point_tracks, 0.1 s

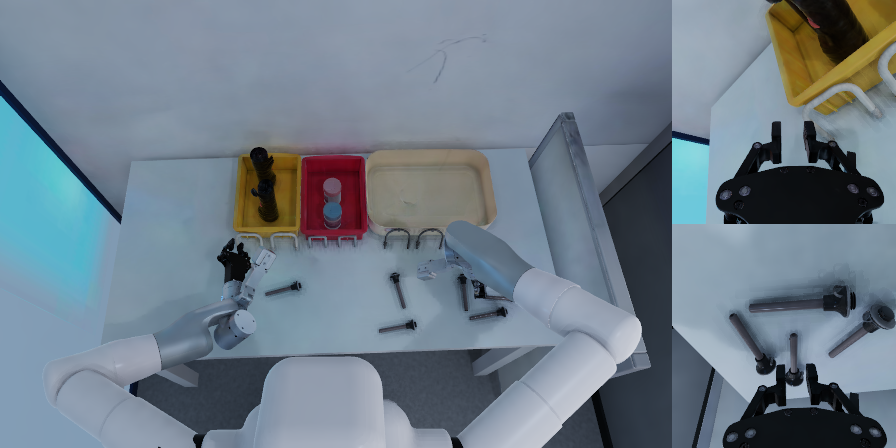R 372 164 1240, 38 44 81, 12 -90 43, 19. L -257 57 1253, -13 -69 71, 71 44 56, 20. Camera 1262, 0 -43 -90
0: (475.9, 271.4, 1.143)
1: (482.9, 295.8, 1.232)
2: (482.7, 281.3, 1.249)
10: (235.0, 282.7, 1.168)
11: (242.2, 249.4, 1.264)
12: (229.5, 243.0, 1.242)

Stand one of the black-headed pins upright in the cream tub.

0: (479.3, 276.1, 1.165)
1: (485.7, 299.5, 1.255)
2: (485.0, 284.8, 1.272)
10: (235.1, 282.7, 1.168)
11: (242.3, 249.4, 1.264)
12: (229.5, 243.0, 1.242)
